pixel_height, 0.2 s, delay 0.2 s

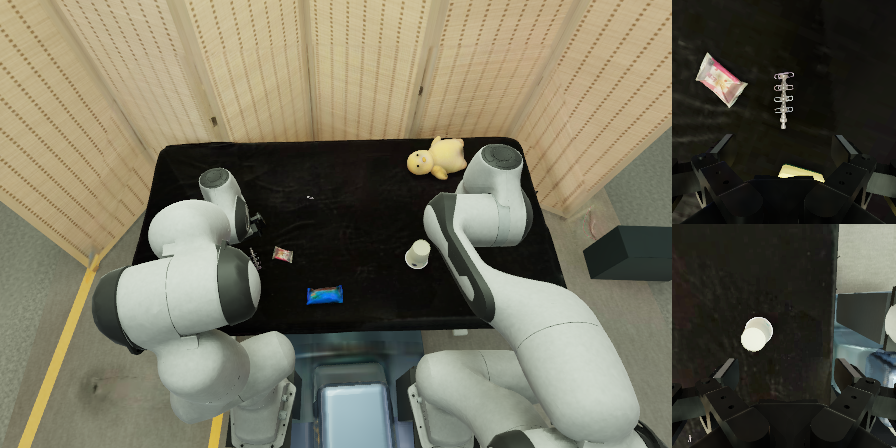R 289 869 421, 1 100 0, 0 0 -100, 85. L -286 1065 510, 0 100 0, -91 0 -42, 85. Camera 1181, -1 88 47, 100 1 0

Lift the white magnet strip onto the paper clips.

done
